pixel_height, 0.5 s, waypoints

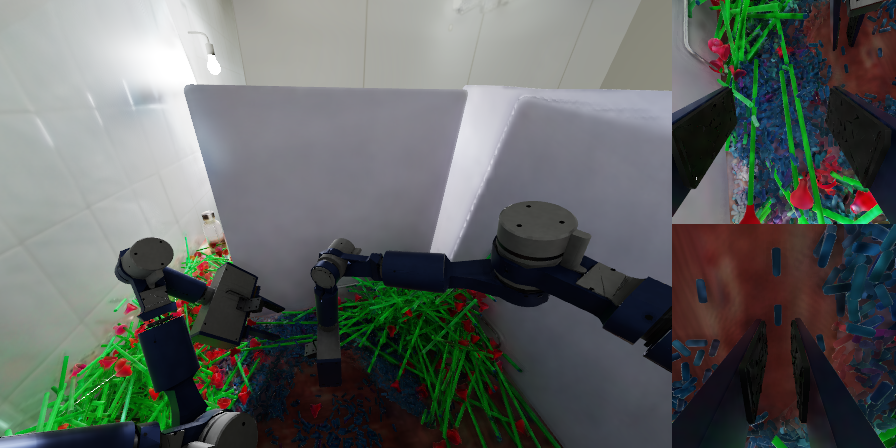R -18 579 310, 1 100 0, -5 0 100, 15. L -152 479 370, 63 75 22, 0 28 -96, 59. Base. Camera 596, 0 49 87, 100 1 0

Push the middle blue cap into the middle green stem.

R331372012500500500499 L275323118500500500501 B500500500
